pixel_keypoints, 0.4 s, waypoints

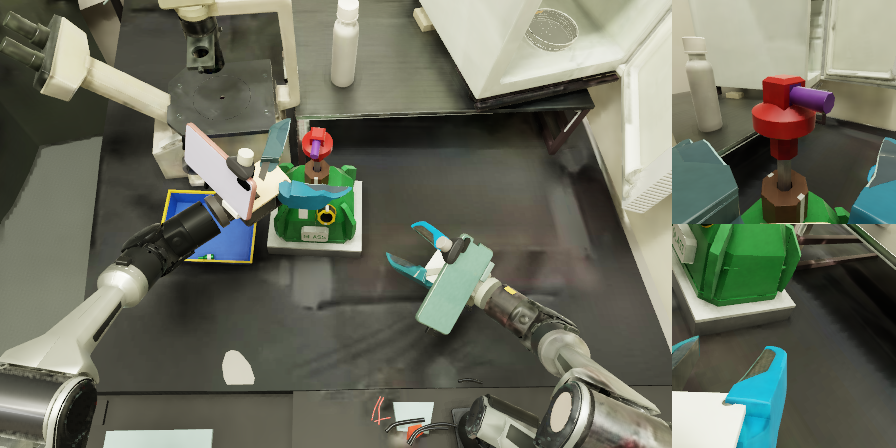R 132 37 854, -59 -47 66, 59 -80 -4, 56. L -29 -117 736, 78 -55 30, 62 71 -32, 19. Camera 846, 5 -45 -89

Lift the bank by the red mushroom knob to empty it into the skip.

R618581500557556500583503500 L421454513487407518475389515
